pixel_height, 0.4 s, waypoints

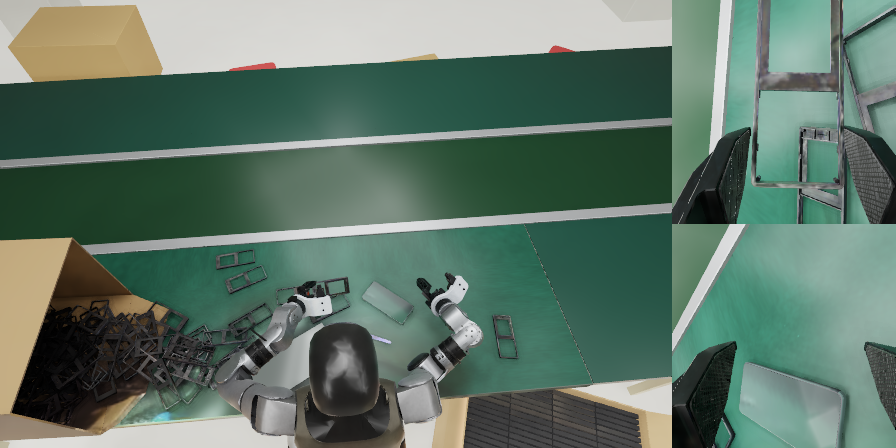R 253 1029 482, -20 60 77, 65 67 -35, 71. L -66 1033 473, 39 60 70, 15 71 -69, 51. Camera 1117, -1 82 57, 100 1 0

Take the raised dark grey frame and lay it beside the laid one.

R391262109497513539501 L346267081525479500490
